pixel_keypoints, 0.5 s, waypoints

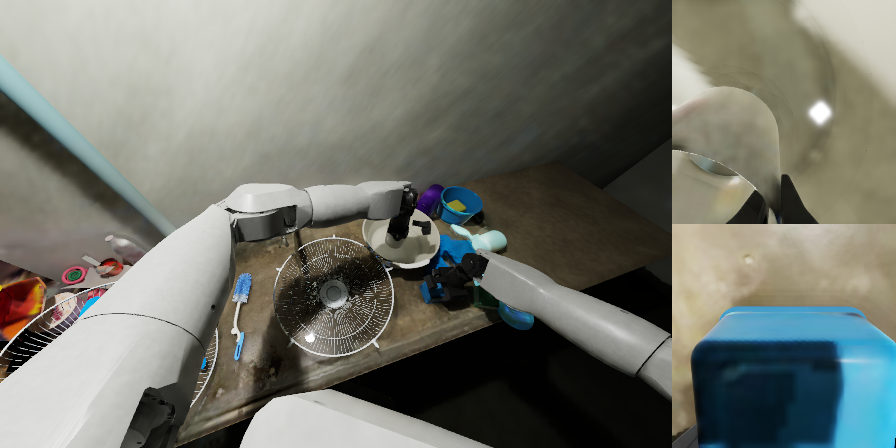R 386 250 796, -21 62 75, -14 -78 61, 70. L 232 53 804, 12 65 75, -34 74 -59, 6. Base. Head 15 52. Camera 811, 0 -61 -79

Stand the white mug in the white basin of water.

R622578500605608516599590485 L565491523560524527561519518
